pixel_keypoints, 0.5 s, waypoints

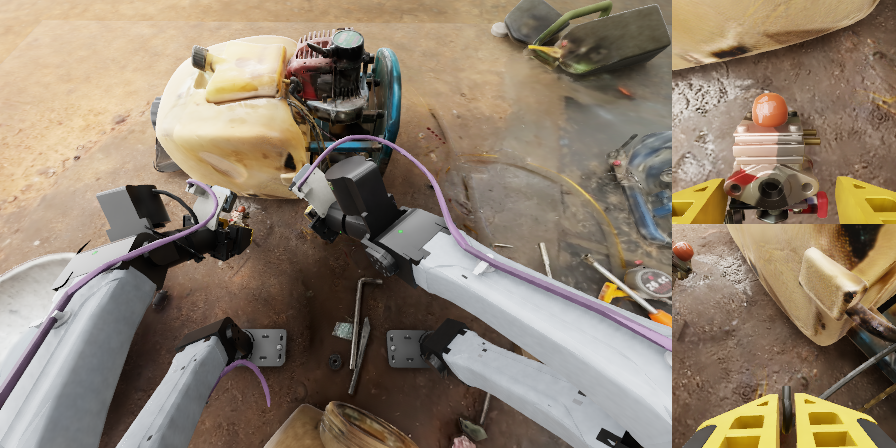R -46 -35 462, -59 -22 78, 59 -78 23, 4. L -224 7 494, 27 -22 94, 93 30 -20, 51. Camera 557, 0 -39 -92

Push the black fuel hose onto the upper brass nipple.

R525477506475481474479473483 L378513489436485464414467460
